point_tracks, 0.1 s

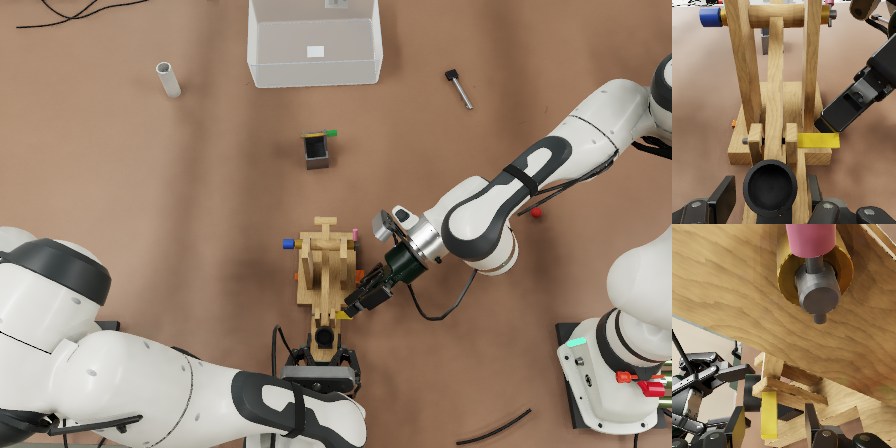R 29 162 1096, -75 63 19, 3 -25 97, 48. L -22 225 1075, 4 -56 83, 100 1 -3, 54. Camera 1154, -1 -42 -91
0: (397.7, 268.6, 1.073)
1: (350.7, 313.1, 1.063)
2: (351.0, 299.7, 1.128)
10: (320.8, 390.1, 0.975)
11: (343.7, 340.5, 1.073)
12: (305.3, 339.6, 1.076)

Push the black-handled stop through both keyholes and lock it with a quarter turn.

0: (411.4, 252.7, 1.068)
1: (364.4, 297.5, 1.060)
2: (364.5, 284.7, 1.126)
10: (320.9, 396.9, 0.939)
11: (342.4, 344.8, 1.038)
12: (302.8, 344.4, 1.038)
